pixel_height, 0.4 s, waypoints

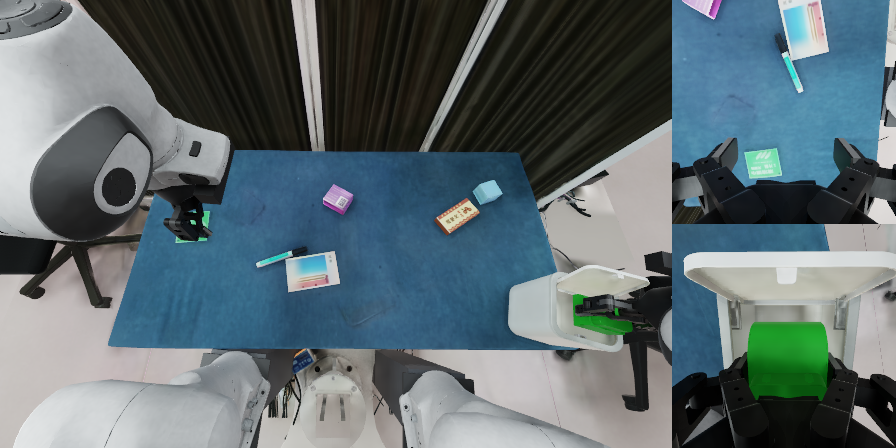R 518 549 22, 0 100 0, 96 0 -28, 60. L -227 447 202, -2 100 1, -7 0 -100, 85. Camera 750, 0 93 36, 100 0 0

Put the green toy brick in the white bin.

R589316172500500500460
